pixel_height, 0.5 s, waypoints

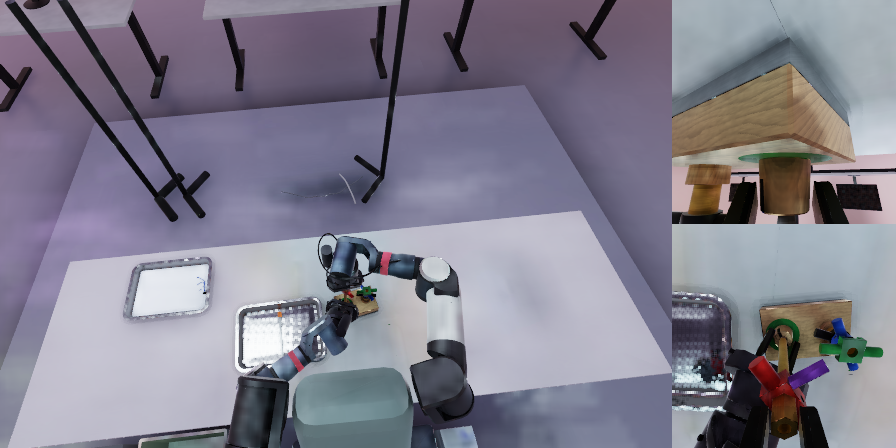R 5 1185 482, 1 100 3, 98 -2 21, 17. L 5 1351 479, 22 71 67, -95 0 30, 33. Camera 1422, -2 85 53, 100 2 0

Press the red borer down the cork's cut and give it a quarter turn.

R345287233500500500483 L346303071500500500467
